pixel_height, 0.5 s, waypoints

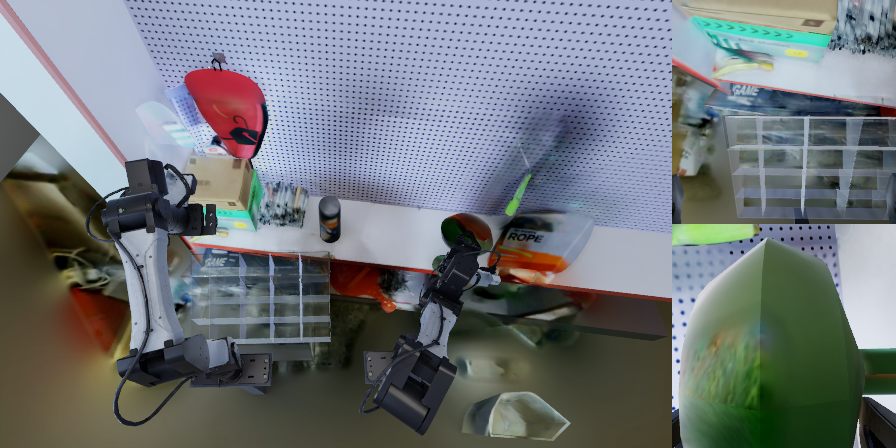R 352 815 445, 46 26 85, -14 96 -22, 76. L -331 663 420, -3 87 49, 100 1 4, 98. Camera 1314, 0 85 53, 100 0 0

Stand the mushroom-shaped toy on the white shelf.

R459217534516537482459 L193222651500500500501
